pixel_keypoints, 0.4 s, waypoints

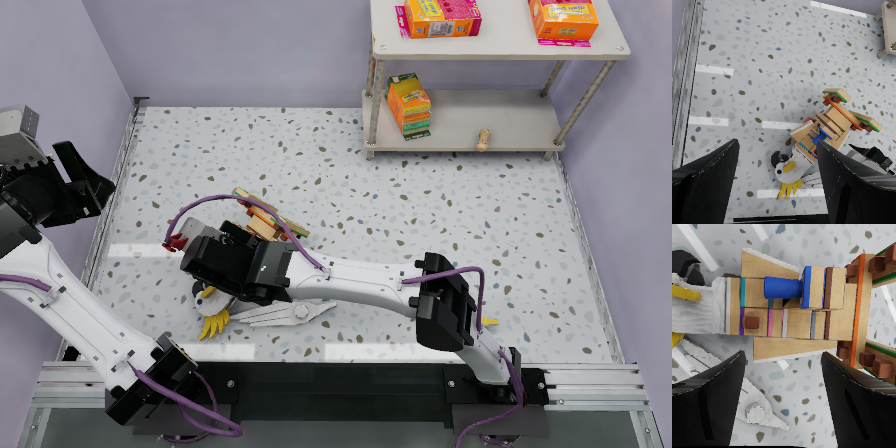R -176 67 882, -39 -21 90, 52 -85 2, 61. L -368 -52 685, 9 -50 86, 97 -14 -19, 64. Camera 961, 1 -49 -87

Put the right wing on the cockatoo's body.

R420574485390567483416510482 L203509500281441499230454500
